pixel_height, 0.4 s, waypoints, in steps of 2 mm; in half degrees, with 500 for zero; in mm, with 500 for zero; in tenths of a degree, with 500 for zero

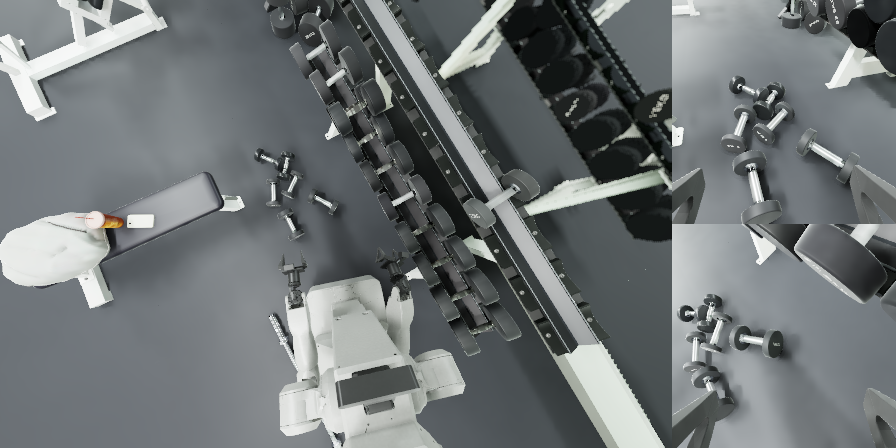R 299 1117 -22, -15 59 79, 90 42 -14, 89. L -181 1125 -40, -14 34 93, 99 -3 16, 89. Base. Camera 1708, 4 99 10, 100 -4 0

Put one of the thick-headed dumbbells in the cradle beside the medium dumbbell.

R386251296 L292255291500500500500 B520502522
